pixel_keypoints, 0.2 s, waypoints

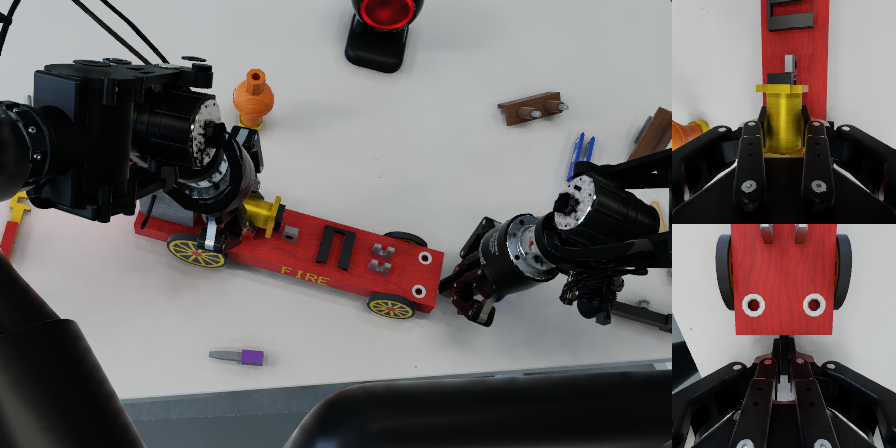R 139 77 937, -40 33 85, 22 -87 44, 8. L -97 -15 871, 16 25 95, -26 94 -21, 31. Camera 883, 16 -42 -89

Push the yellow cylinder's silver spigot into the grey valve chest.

R673552500614606502616584498 L382429501412492505417467498
